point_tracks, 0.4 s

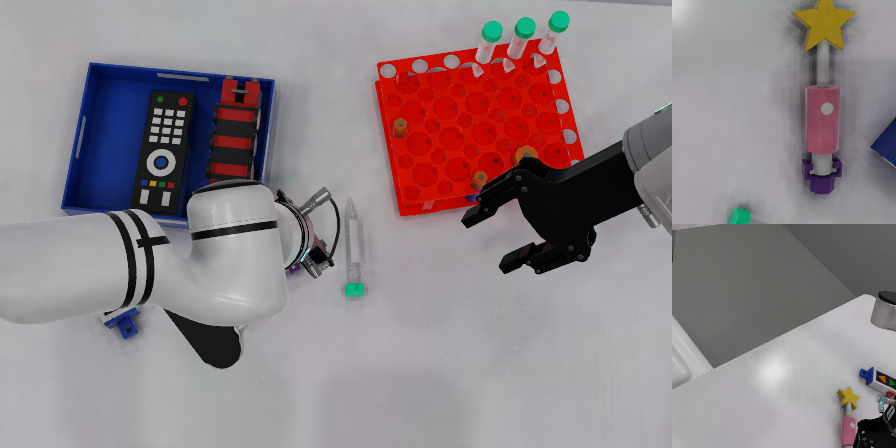R 131 10 697, -64 38 67, -64 -75 -19, 43. L -31 9 883, 11 -1 99, -59 -81 6, 31. Camera 932, 0 -27 -96
0: (625.4, 175.0, 0.617)
1: (520.7, 265.1, 0.703)
2: (473.9, 207.2, 0.691)
10: (286.4, 235.6, 0.764)
11: (291.5, 212.8, 0.884)
12: (320.6, 253.1, 0.882)

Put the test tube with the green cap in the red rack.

0: (625.4, 173.8, 0.618)
1: (522.0, 265.3, 0.704)
2: (473.8, 206.5, 0.692)
10: (345.6, 270.8, 0.763)
11: (324.1, 254.7, 0.884)
12: (372.1, 265.3, 0.883)
